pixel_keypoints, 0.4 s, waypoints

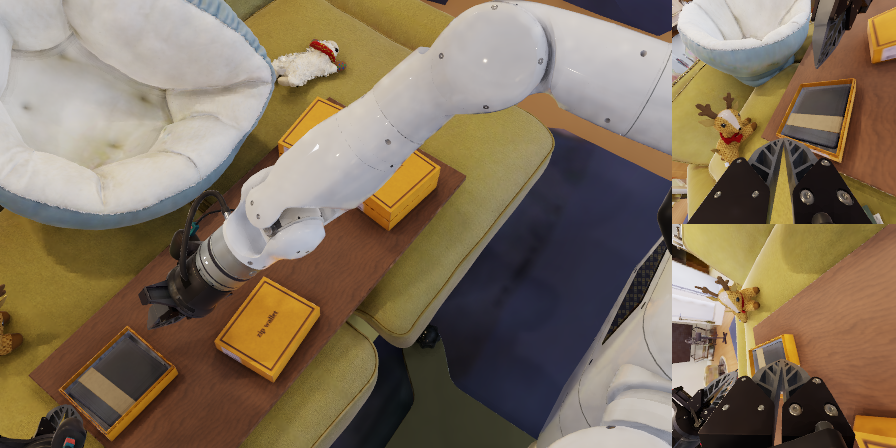R -261 148 967, -68 54 49, 60 3 80, 0. L -362 255 897, -18 -37 91, 85 41 34, 0. Camera 974, 0 -55 -83

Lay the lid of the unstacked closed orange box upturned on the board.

R403567514347633511359633510 L245861509272774507261760506
